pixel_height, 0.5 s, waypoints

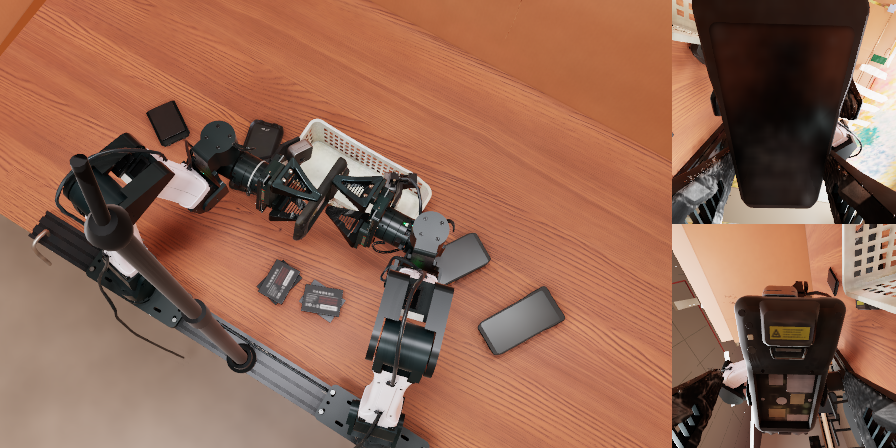R 4 1213 405, -88 0 48, -11 97 -20, 96. L -40 1207 389, 87 -1 -50, 12 -97 22, 70. Camera 1394, 0 96 28, 100 0 0

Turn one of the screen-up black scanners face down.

R329195180501501500500 L311206186500500500479
